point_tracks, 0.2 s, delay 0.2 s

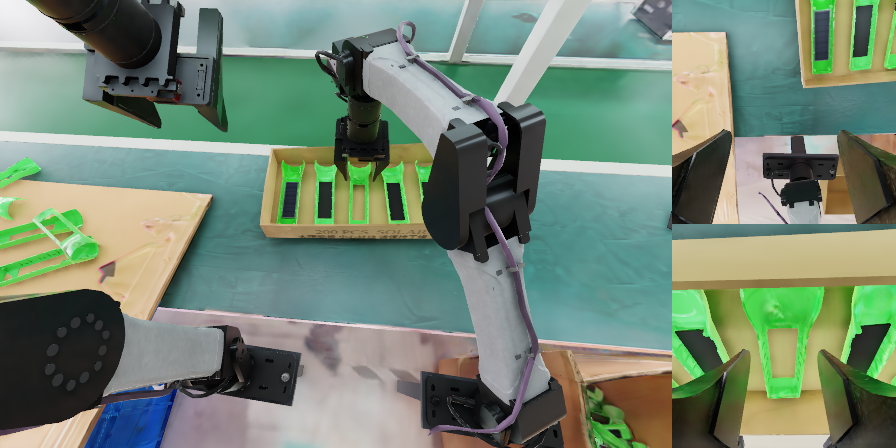R 52 -109 596, 4 36 93, 100 4 -5, 55. L -189 -136 346, 7 3 100, 99 9 -7, 87. Camera 549, -2 -47 -88
0: (362.9, 137.9, 0.484)
1: (342.7, 173.3, 0.598)
2: (377.0, 174.2, 0.594)
10: (98.4, 55.6, 0.227)
11: (227.8, 119.4, 0.343)
12: (147.0, 114.3, 0.350)

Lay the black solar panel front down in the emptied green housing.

0: (394.7, 118.0, 0.416)
1: (360.0, 148.4, 0.535)
2: (403.0, 152.4, 0.534)
10: (98.3, 55.6, 0.226)
11: (227.8, 119.4, 0.342)
12: (146.9, 114.4, 0.350)
